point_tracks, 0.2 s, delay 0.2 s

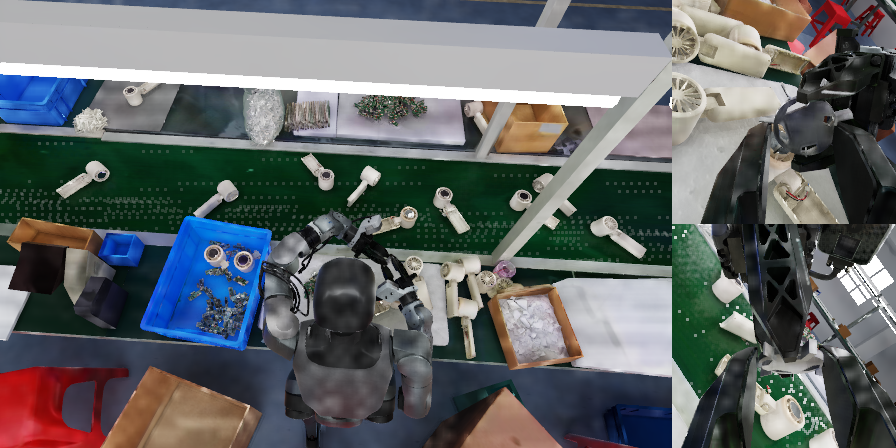R 143 101 1047, -40 -81 43, 60 -59 -54, 31. L 135 96 1049, 81 58 0, -32 44 -84, 30. Camera 1108, 2 -50 -87
0: (409.6, 300.4, 0.995)
1: (382.2, 266.0, 1.060)
2: (394.7, 256.1, 1.033)
10: (349.6, 233.6, 1.050)
11: (383.3, 263.9, 1.028)
12: (387.1, 254.6, 1.070)

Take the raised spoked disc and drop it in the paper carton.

0: (409.9, 300.3, 0.995)
1: (386.4, 262.9, 1.053)
2: (391.4, 259.0, 1.042)
10: (349.7, 233.8, 1.049)
11: (382.1, 267.1, 1.014)
12: (388.3, 252.6, 1.080)
